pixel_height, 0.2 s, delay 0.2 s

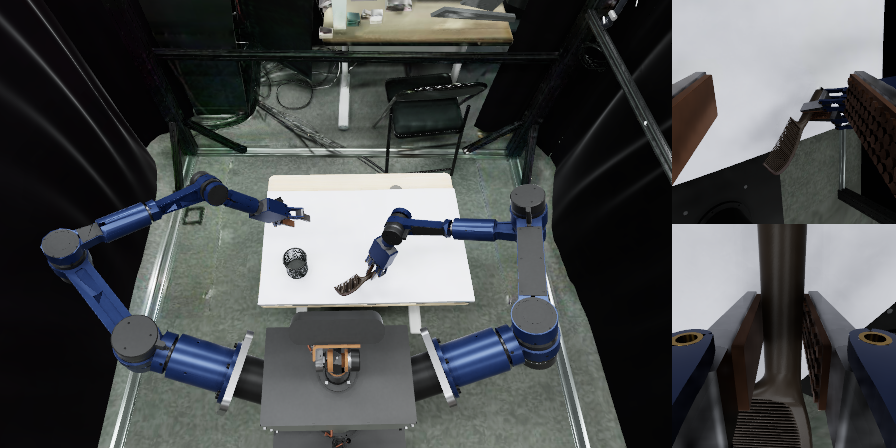R 113 1380 560, -22 96 -17, 60 -1 -80, 18. L -129 1142 646, 59 78 19, 80 -59 -6, 59. Camera 1449, -1 87 49, 100 1 0

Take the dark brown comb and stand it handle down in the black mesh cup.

R356255139480540541482 L309216325488490489501
